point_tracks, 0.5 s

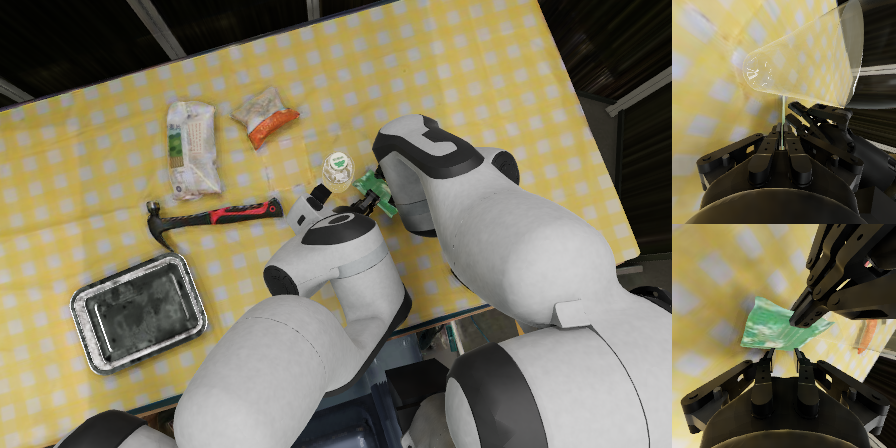R 108 -95 960, -41 -8 91, -80 -46 -40, 30. L 70 -43 921, 45 -40 79, 49 -63 -60, 3. Camera 973, 0 -13 -99
0: (421.7, 177.0, 0.851)
1: (397.2, 183.7, 0.970)
2: (379.1, 171.7, 0.950)
10: (344.8, 227.0, 0.825)
11: (374.5, 198.3, 0.914)
12: (368.4, 205.9, 0.927)

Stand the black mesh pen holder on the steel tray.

0: (432.1, 179.2, 0.801)
1: (409.2, 188.0, 0.922)
2: (386.7, 172.7, 0.902)
10: (354.6, 234.3, 0.810)
11: (383.6, 204.9, 0.899)
12: (377.8, 211.8, 0.911)
